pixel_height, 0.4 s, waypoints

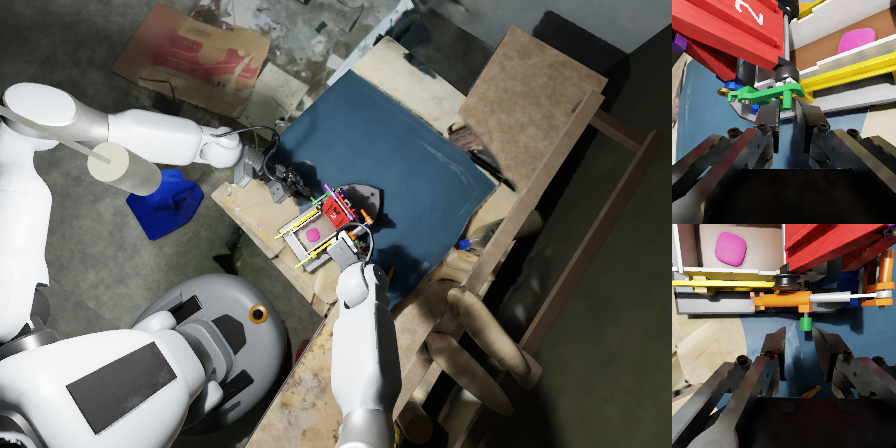R 52 975 63, 0 95 33, 80 -19 56, 27. L -73 1014 214, 73 60 -33, -68 56 -48, 17. Camera 1087, 0 99 13, 100 0 0

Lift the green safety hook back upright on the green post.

R357247103502499499499 L311198072500500500499
